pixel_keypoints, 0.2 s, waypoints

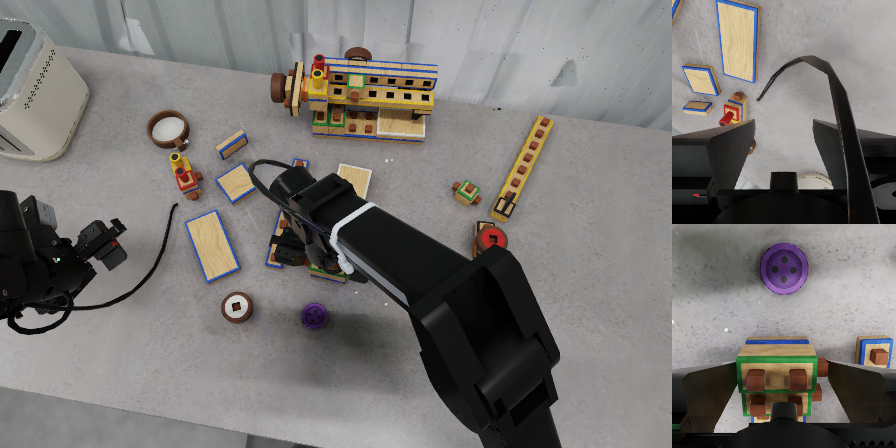R -18 72 730, -1 36 93, -97 -23 8, 74. L -322 53 599, 4 -4 100, -80 60 6, 50. Camera 757, 0 -37 -93

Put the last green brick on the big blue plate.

R488530503504569505474558501 L208577500250580500291533500
